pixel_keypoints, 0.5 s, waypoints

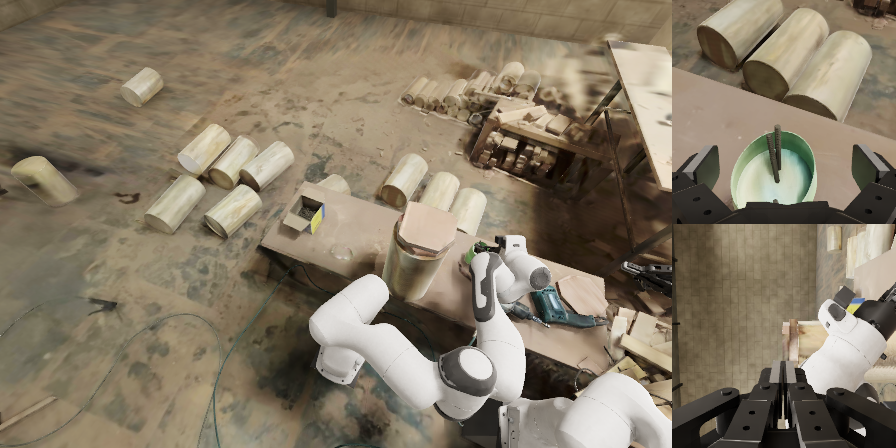R 849 128 861, -86 -41 30, 0 58 81, 1. L 608 87 1192, 3 -22 97, 100 1 -3, 85. Camera 1181, -1 -58 -82

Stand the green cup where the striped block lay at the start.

R841595500794564504790567496 L679536421674524430646523429
